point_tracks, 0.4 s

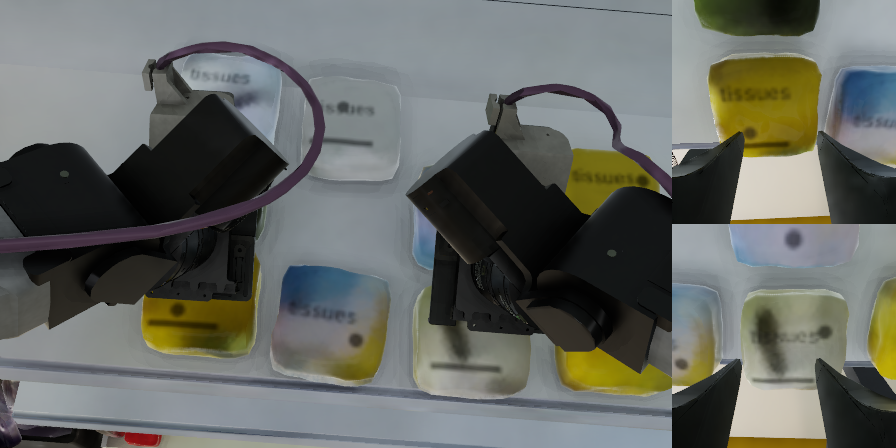R 122 63 616, -3 -4 100, 100 8 3, 55. L -115 37 617, 4 -6 100, 100 6 -3, 55. Camera 705, 4 -39 -92
0: (516.0, 322.4, 0.497)
1: (434.0, 293.9, 0.615)
2: (519.3, 300.7, 0.618)
10: (165.3, 286.8, 0.497)
11: (246.4, 269.7, 0.615)
12: (160.9, 264.0, 0.618)

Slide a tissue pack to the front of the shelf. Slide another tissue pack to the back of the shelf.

0: (521.0, 338.3, 0.502)
1: (442.2, 310.7, 0.621)
2: (528.3, 316.7, 0.622)
10: (165.0, 286.5, 0.497)
11: (246.7, 269.7, 0.615)
12: (160.6, 264.0, 0.618)
